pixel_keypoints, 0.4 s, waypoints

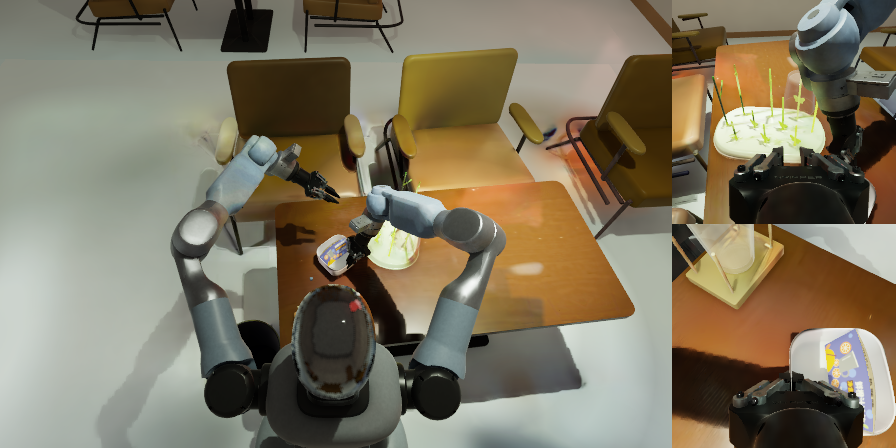R 41 148 1349, -33 73 60, -64 -64 42, 3. L 3 -82 1284, 77 45 45, -15 82 -56, 22. Camera 1234, 1 -56 -83

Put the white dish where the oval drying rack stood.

R524525494513563495511560492 L472436500500472498502454503
